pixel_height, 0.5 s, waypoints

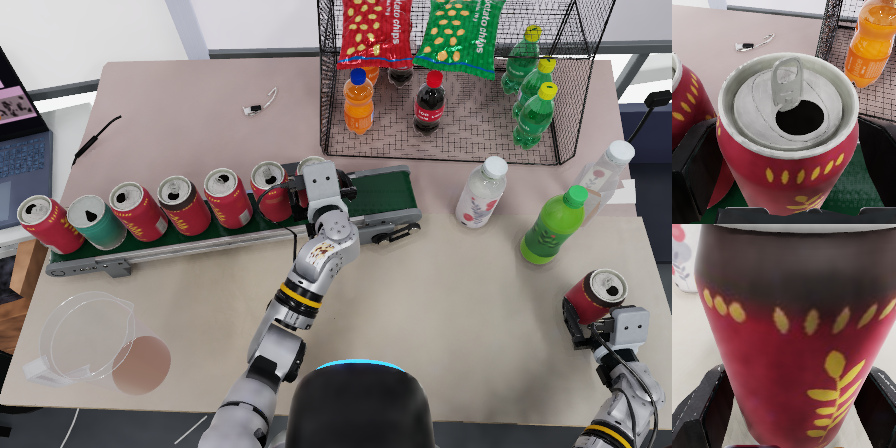R 391 808 275, -11 25 96, 99 2 11, 66. L -64 698 463, -22 33 92, 97 2 23, 73. Camera 853, -4 88 47, 100 4 0

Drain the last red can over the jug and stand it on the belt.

R532284088500449500484 L321194174502502499501
